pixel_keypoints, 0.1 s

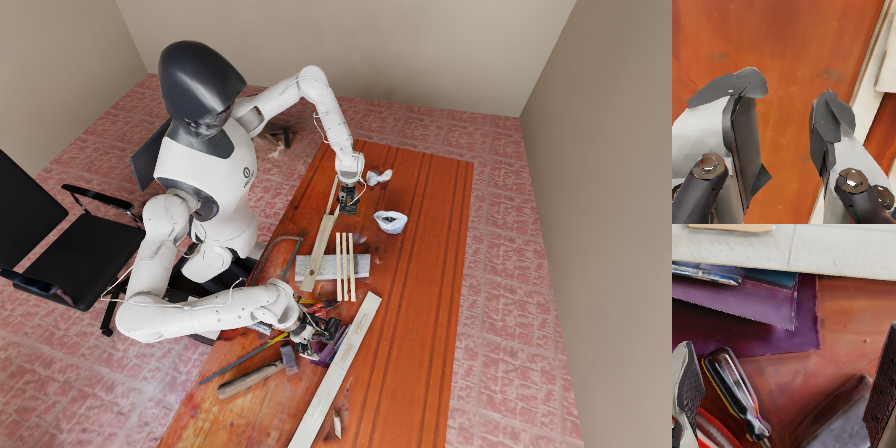R -52 371 1030, 49 68 55, -38 73 -57, 78. L 48 -53 1439, -1 76 65, -99 -11 11, 19. Camera 1170, 0 -62 -79

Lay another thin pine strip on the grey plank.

R462651500491657503476706498 L509433534505467532511468532
